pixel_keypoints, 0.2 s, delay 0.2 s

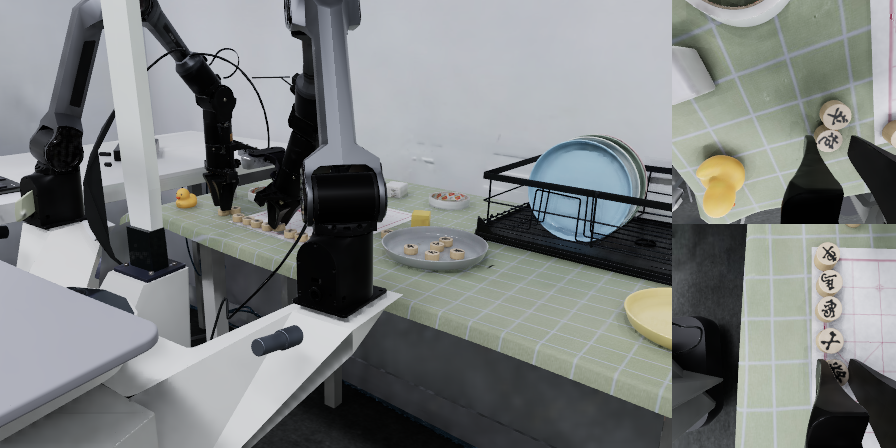R -111 -8 1155, -32 77 55, 67 -23 70, 23. L -242 -46 1281, 0 95 30, 51 26 -82, 33. Camera 372, 0 -95 -30

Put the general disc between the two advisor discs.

R460419502436498503449492499 L385385500391471502383464498
